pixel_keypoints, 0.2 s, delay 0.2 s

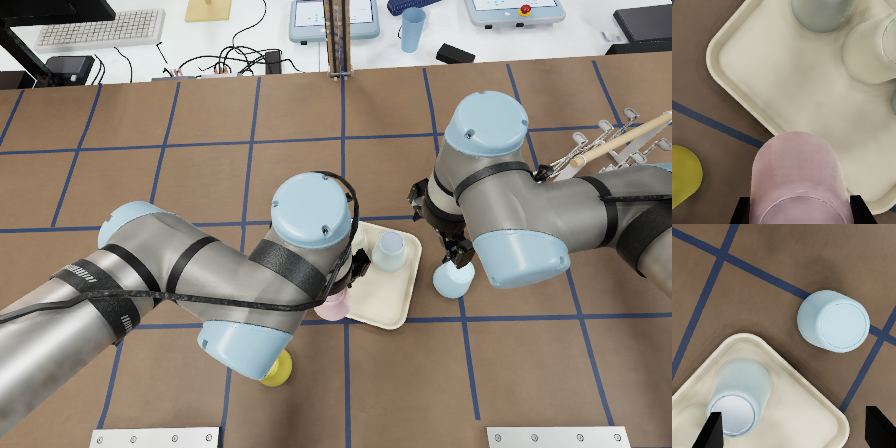R 173 28 659, 6 42 91, 47 79 -39, 88. L -9 116 634, 4 41 91, 88 -44 16, 61. Camera 795, -5 -41 -91

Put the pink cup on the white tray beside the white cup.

R626494518593502513625571517 L493553546507578534487594544
